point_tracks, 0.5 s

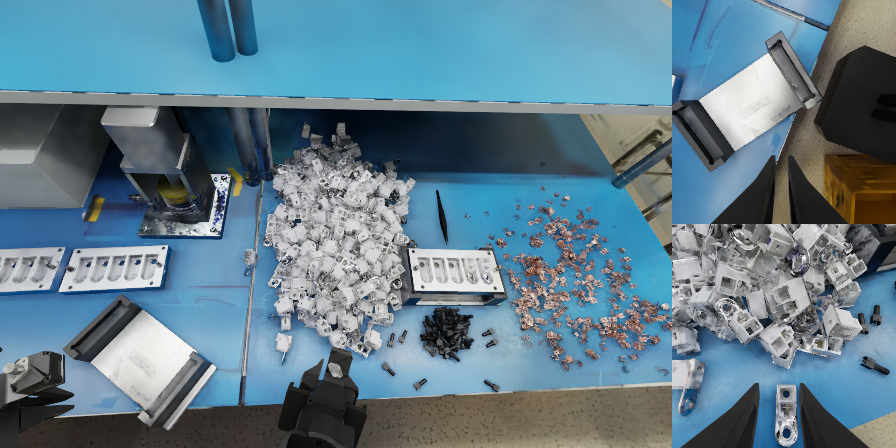R -7 222 471, 12 -25 96, 96 27 -5, 30. L -306 199 343, 24 37 90, 41 80 -44, 9. Camera 553, 8 -50 -86
0: (316.8, 444.1, 0.356)
1: (315.6, 365.8, 0.472)
2: (347.1, 375.5, 0.470)
10: (-105.8, 428.7, 0.235)
11: (59.1, 419.0, 0.336)
12: (58.7, 390.7, 0.349)

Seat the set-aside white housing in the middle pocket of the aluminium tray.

0: (321.4, 445.4, 0.363)
1: (319.6, 369.1, 0.480)
2: (349.6, 378.4, 0.477)
10: (-106.0, 428.8, 0.235)
11: (58.9, 418.8, 0.337)
12: (58.5, 390.8, 0.349)
